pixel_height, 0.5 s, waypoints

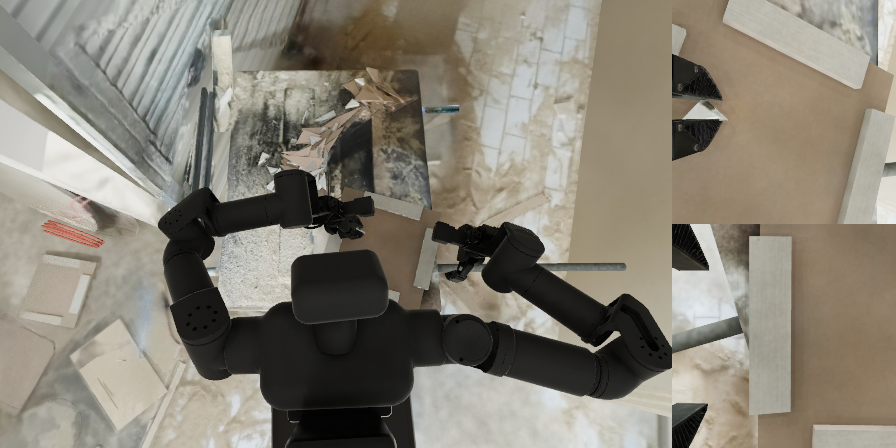R 318 1126 261, -17 98 5, 28 0 96, 108. L 54 1137 341, 47 88 2, 4 0 -100, 19. Camera 1164, -1 95 30, 100 1 0

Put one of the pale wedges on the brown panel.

R451256037500500500500 L358230018500500500513
